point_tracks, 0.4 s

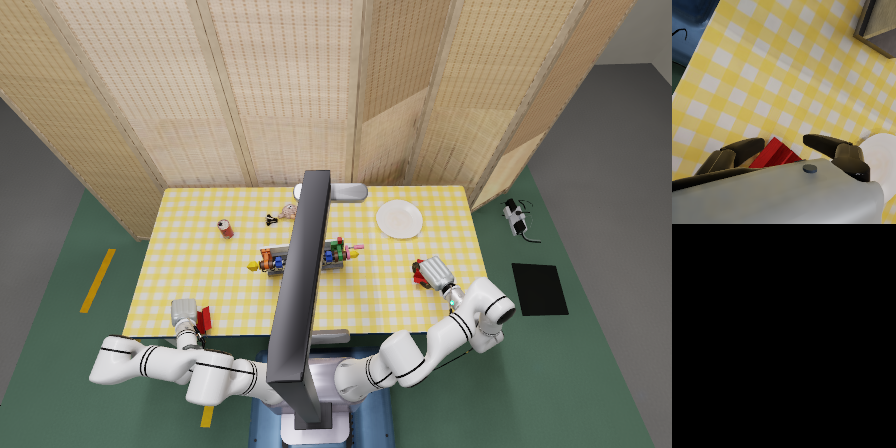R 290 188 1269, -34 35 88, -44 -88 18, 36, tips -9 71 133, -6 128 141, -14 89 85, -32 88 81, -51 93 79. L -520 342 1304, -1 53 85, -29 -81 50, 34, tips 12 67 135, 16 124 141, 20 86 84, 37 87 77, 56 94 73. Camera 1365, 1 -53 -85
0: (437.8, 269.2, 1.164)
1: (421.8, 284.3, 1.264)
2: (414.2, 270.1, 1.274)
3: (-0.009, 0.071, 0.133)
4: (-0.006, 0.128, 0.141)
5: (-0.014, 0.089, 0.085)
6: (-0.032, 0.088, 0.081)
7: (-0.051, 0.093, 0.079)
10: (181.1, 307.3, 1.202)
11: (192.2, 311.4, 1.318)
12: (193.5, 325.4, 1.291)
13: (0.012, 0.067, 0.135)
14: (0.016, 0.124, 0.141)
15: (0.020, 0.086, 0.084)
16: (0.037, 0.087, 0.077)
17: (0.056, 0.094, 0.073)

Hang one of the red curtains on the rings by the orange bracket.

0: (437.9, 269.2, 1.164)
1: (422.2, 285.0, 1.264)
2: (413.9, 269.4, 1.275)
3: (-0.009, 0.072, 0.133)
4: (-0.006, 0.128, 0.140)
10: (182.6, 308.7, 1.213)
11: (193.5, 312.9, 1.328)
12: (194.8, 326.4, 1.301)
14: (0.016, 0.123, 0.141)
